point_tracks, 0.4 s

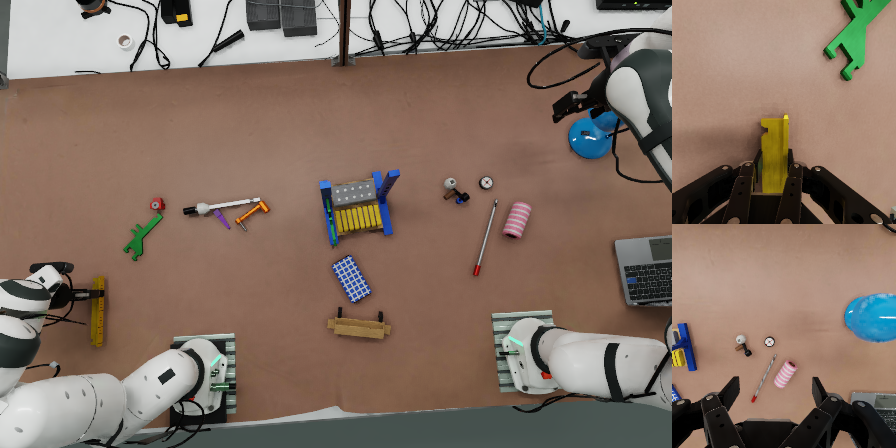R 558 -250 858, 0 21 98, 99 -11 2, 88. L -765 223 1159, 24 14 96, 97 -7 -23, 33. Camera 1203, 0 -14 -99
0: (610.0, 88.9, 0.741)
1: (550.2, 120.4, 0.857)
2: (595.2, 115.5, 0.859)
10: (59.5, 295.8, 1.044)
11: (102.8, 293.8, 1.153)
12: (89.3, 294.2, 1.165)

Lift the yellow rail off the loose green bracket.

10: (60.1, 295.8, 1.047)
11: (99.1, 294.1, 1.160)
12: (93.9, 294.2, 1.164)
